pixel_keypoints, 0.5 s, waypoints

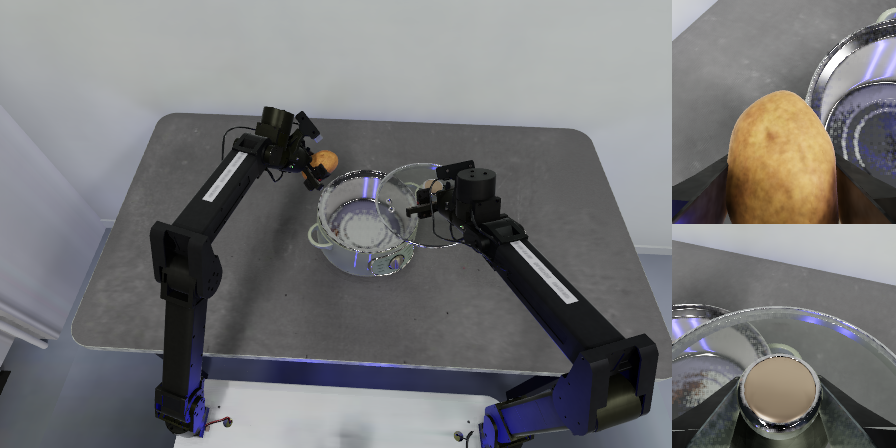R 204 -72 858, -21 -40 89, 97 -21 13, 45. L -38 -137 954, 56 2 83, 54 75 -38, 56. Camera 915, 0 -54 -84

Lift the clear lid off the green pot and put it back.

R663483476635445483645445473 L490430452522455467513439453
